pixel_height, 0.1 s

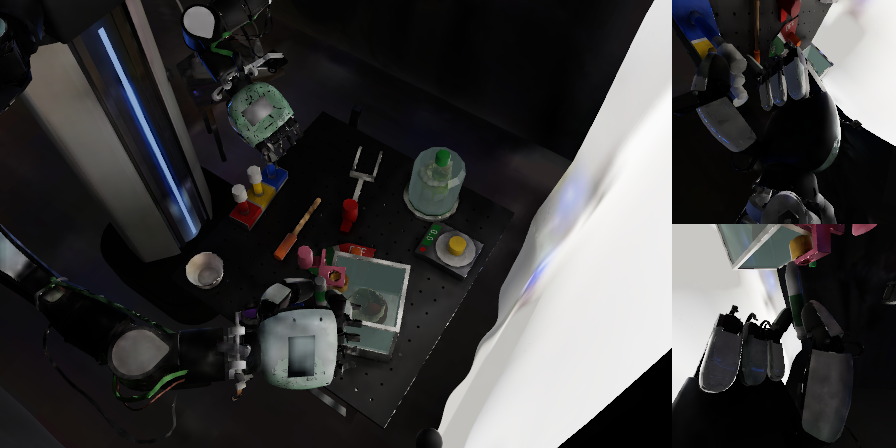R -21 661 275, 32 11 94, -95 0 32, 13, tips 43 93 66, 44 52 71, 24 75 5, 38 75 -8, 53 71 -22. L -129 798 612, -18 97 -15, 65 1 -76, 22, tips 22 -96 74, 22 -48 76, 16 -73 12, 32 -74 0, 49 -73 -10. Camera 902, 0 87 50, 100 0 0

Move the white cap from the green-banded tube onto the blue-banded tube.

R320292241500500500487t500500500i500500500 L268154095501499501478t500500500i500500500
